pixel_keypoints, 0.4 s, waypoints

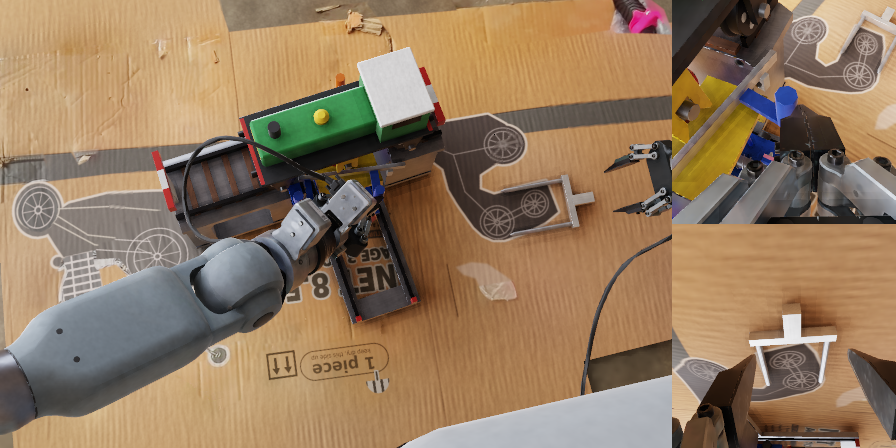R 423 -51 1187, -44 22 87, 17 97 -15, 61. L 60 -33 1078, 56 -34 75, 68 71 -19, 0. Camera 1206, 0 -27 -96

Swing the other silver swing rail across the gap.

R841417500770410500782490500 L494505499548468499538453499
